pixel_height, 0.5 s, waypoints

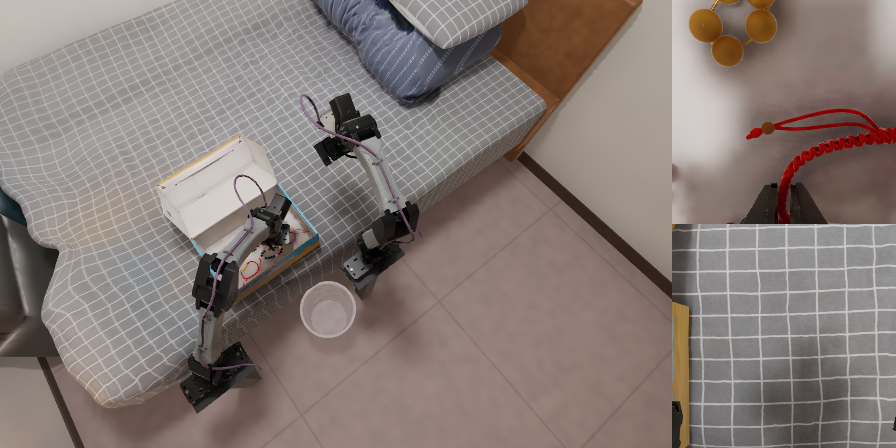R -5 953 648, -28 88 38, 80 0 60, 90. L -207 1227 455, -3 99 13, 100 3 1, 5. Camera 1460, 0 92 39, 100 0 0

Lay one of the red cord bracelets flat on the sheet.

L276236261504500498496
